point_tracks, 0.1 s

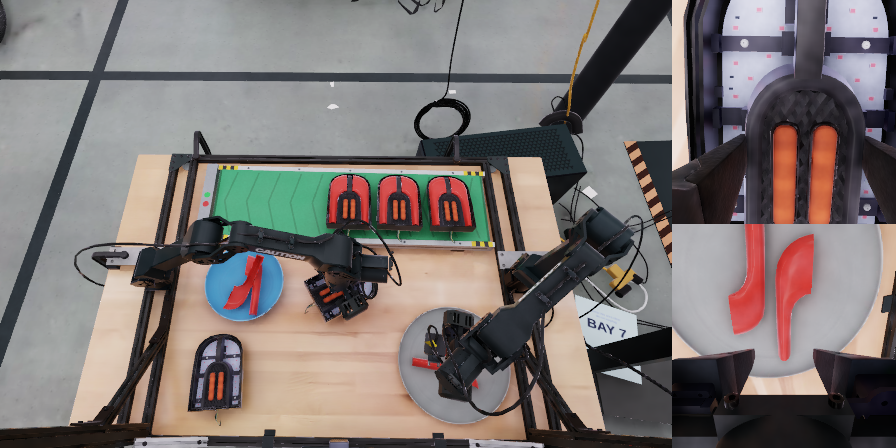R 239 301 906, -18 45 87, -19 86 -48, 60. L 4 161 1001, 1 42 91, 49 79 -37, 59. Camera 1034, 0 -41 -91
0: (468.9, 349.8, 0.801)
1: (444.8, 341.6, 0.925)
2: (442.4, 378.0, 0.887)
10: (337.3, 274.5, 0.892)
11: (345.5, 303.1, 0.986)
12: (329.8, 275.9, 1.015)

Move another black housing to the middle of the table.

0: (468.9, 349.8, 0.801)
1: (444.8, 341.6, 0.925)
2: (442.4, 377.9, 0.887)
10: (337.3, 274.8, 0.895)
11: (341.3, 296.2, 0.997)
12: (333.9, 283.3, 1.011)
